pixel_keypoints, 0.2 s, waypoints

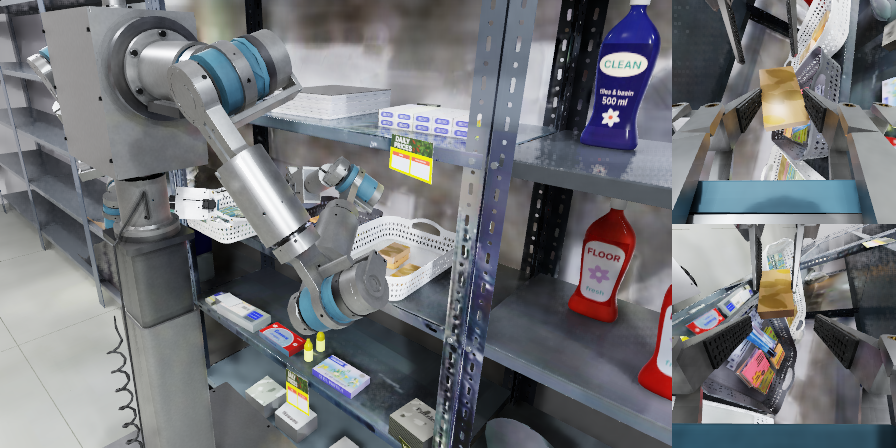R -136 -63 1195, -39 10 92, -4 -99 10, 79. L -205 -44 1230, 96 5 27, -6 100 1, 53. Camera 551, 1 -93 -37

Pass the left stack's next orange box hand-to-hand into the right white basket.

R461455493447497493443436491 L379471501425492501425458501
